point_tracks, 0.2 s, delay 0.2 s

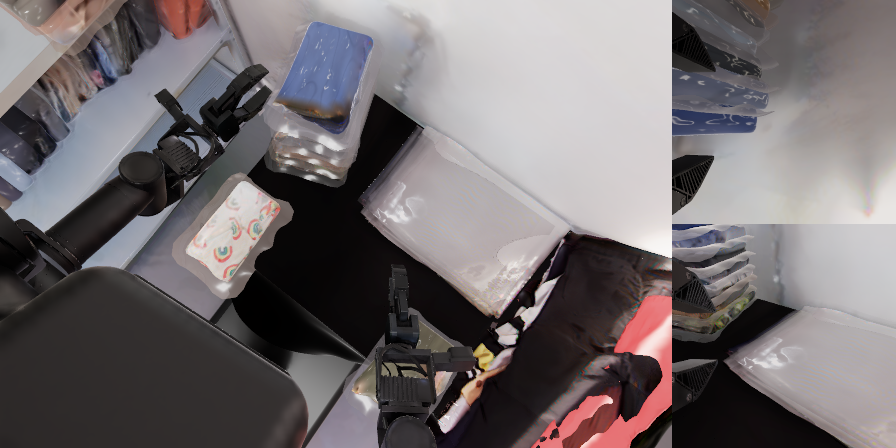R 130 110 854, 3 -73 69, -2 69 73, 42. L -149 -311 860, 68 -70 20, 5 -22 -97, 75. Camera 1044, 0 -18 -98
0: (401.2, 326.1, 0.772)
1: (398.6, 266.7, 0.832)
2: (394.7, 284.0, 0.877)
10: (225.6, 115.7, 0.837)
11: (263.9, 66.2, 0.814)
12: (269.1, 91.4, 0.906)

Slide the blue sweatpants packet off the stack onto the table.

0: (404.0, 258.5, 0.765)
1: (396.1, 206.1, 0.830)
2: (394.4, 221.5, 0.864)
10: (225.5, 115.8, 0.837)
11: (263.6, 66.1, 0.814)
12: (268.9, 91.5, 0.907)
